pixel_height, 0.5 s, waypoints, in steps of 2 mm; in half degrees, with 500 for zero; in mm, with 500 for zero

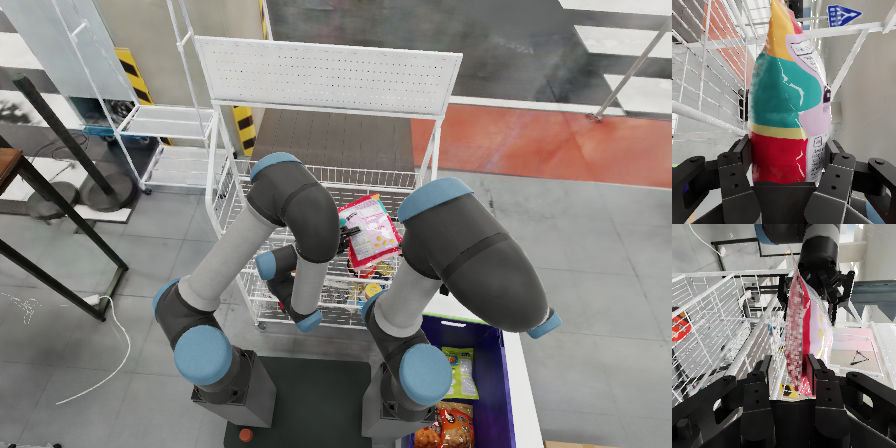R 230 912 543, -86 24 45, -22 -97 9, 31. L 84 912 590, 91 6 41, 8 -100 -3, 58. Camera 1943, 2 82 57, 100 -3 0

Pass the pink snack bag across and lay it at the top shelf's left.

R404250515500500500499 L355236515500500500507
